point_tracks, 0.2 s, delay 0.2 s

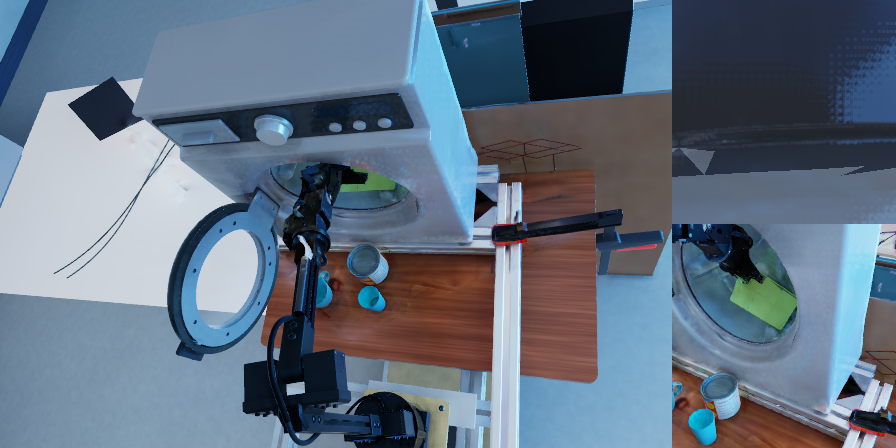R 7 -90 848, 22 -38 90, 97 14 -18, 9. Camera 918, -38 -38 -84
0: (322.4, 191.9, 0.740)
1: (331.5, 167.1, 0.851)
2: (348.8, 169.2, 0.846)

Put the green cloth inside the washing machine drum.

0: (314.3, 191.1, 0.790)
1: (323.2, 171.9, 0.903)
2: (334.7, 172.0, 0.900)
